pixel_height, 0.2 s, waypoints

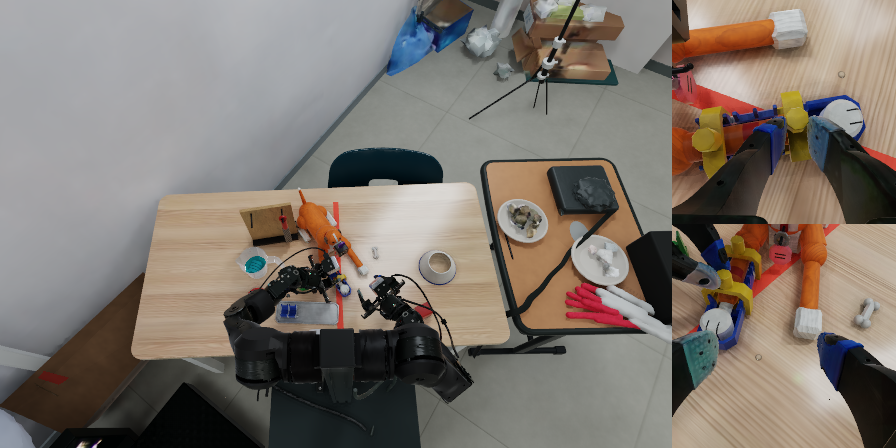R 81 1193 397, -55 44 71, 77 -7 64, 63. L -13 1225 430, 69 68 25, 37 -3 -93, 13. Camera 1276, -1 89 46, 100 1 0

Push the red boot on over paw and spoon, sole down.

R367284083500501500501 L336278049496499499487
